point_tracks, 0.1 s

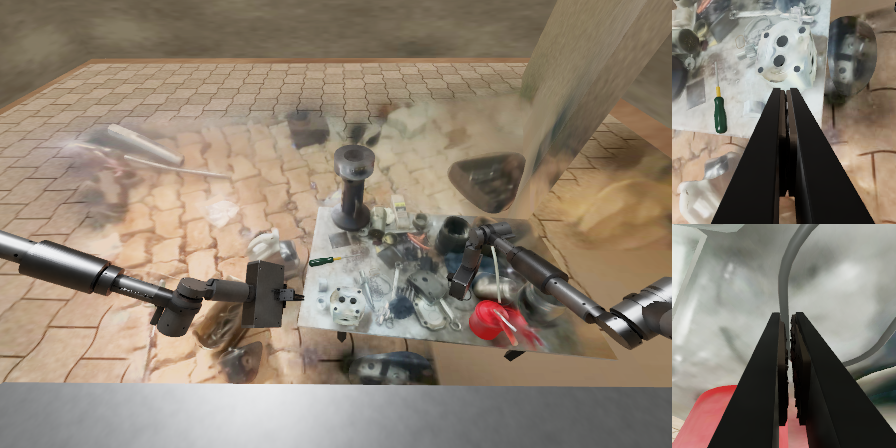R 444 256 975, 14 74 65, 62 -58 52, 2. L -104 202 745, 56 28 78, 2 94 -35, 0. Base. Camera 920, 0 -67 -74
0: (465.9, 274.7, 0.896)
1: (458.9, 297.8, 0.969)
2: (461.3, 293.3, 0.981)
10: (264.2, 294.7, 0.652)
11: (297.8, 301.9, 0.742)
12: (298.0, 294.3, 0.749)
base: (0.000, 0.000, 0.000)

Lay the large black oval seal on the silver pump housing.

0: (466.3, 272.9, 0.889)
1: (459.4, 296.1, 0.962)
2: (461.6, 292.1, 0.973)
10: (264.2, 294.7, 0.652)
11: (297.8, 301.8, 0.742)
12: (298.0, 294.3, 0.749)
